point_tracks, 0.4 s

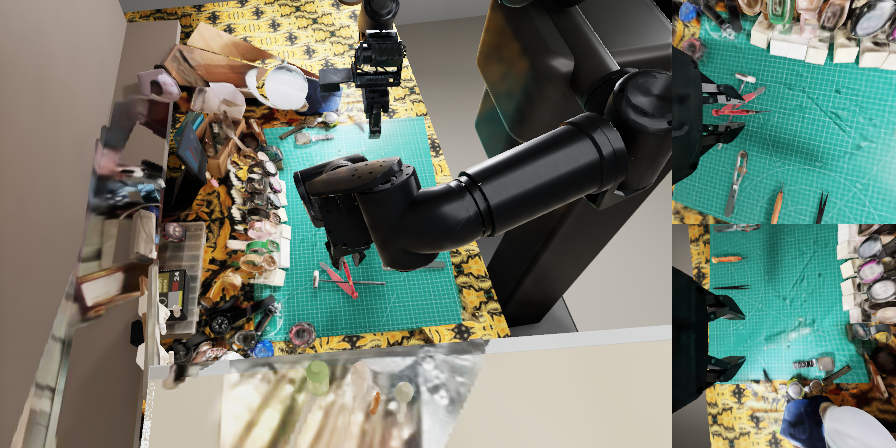R 88 -235 1245, 0 54 84, -6 -84 54, 59. L 24 80 1120, 0 54 84, 96 -23 15, 31. Camera 1040, 0 -54 -84
0: (376.1, 87.5, 1.144)
1: (374.4, 138.2, 1.224)
2: (371.2, 113.8, 1.267)
10: (348.5, 231.4, 1.019)
11: (358.4, 258.2, 1.124)
12: (335.9, 263.8, 1.116)

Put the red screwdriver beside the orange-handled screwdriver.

0: (376.1, 87.5, 1.144)
1: (374.5, 138.2, 1.223)
2: (371.3, 113.7, 1.267)
10: (346.5, 238.6, 1.041)
11: (356.1, 264.3, 1.145)
12: (334.5, 270.0, 1.137)
